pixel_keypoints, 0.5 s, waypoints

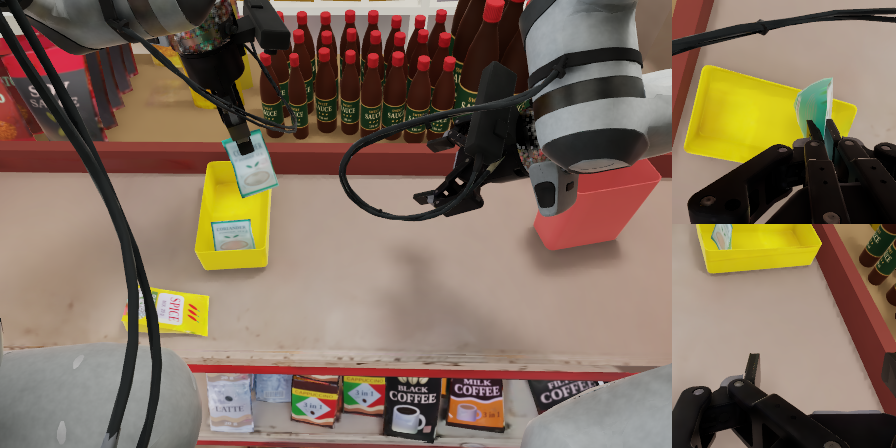R 127 -74 746, -67 13 73, 29 -86 41, 87. L -137 -119 763, 18 69 70, 31 64 -71, 7. Camera 716, -2 -63 -78

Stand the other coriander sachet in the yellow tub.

R660397501577473499594379502 L375302545390410545390398538
